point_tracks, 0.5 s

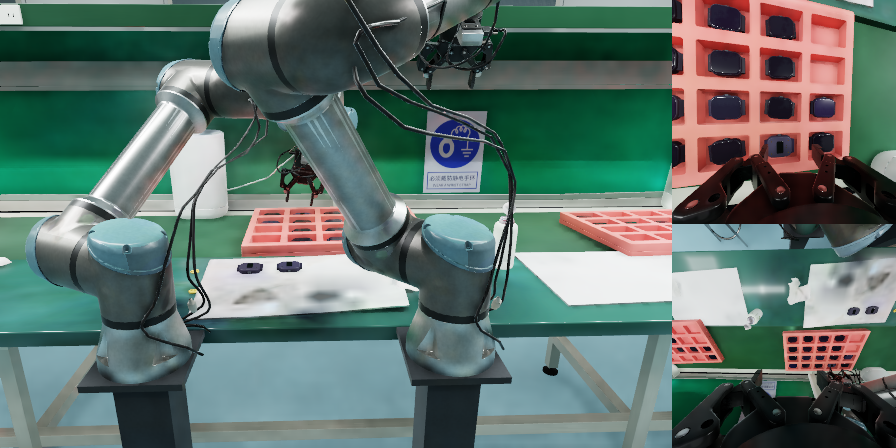R 246 -298 1074, 1 68 74, -100 2 -1, 87. L -117 -70 1569, -18 93 31, -98 -15 -13, 72. Camera 503, 0 -95 -33
0: (458.9, 34.0, 0.985)
1: (473.7, 86.5, 1.074)
2: (424.5, 87.5, 1.073)
10: (305.4, 165.4, 1.533)
11: (284.8, 199.8, 1.563)
12: (313.5, 204.3, 1.575)

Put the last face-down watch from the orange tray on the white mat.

10: (305.6, 168.8, 1.545)
11: (284.9, 202.7, 1.576)
12: (313.3, 207.4, 1.588)
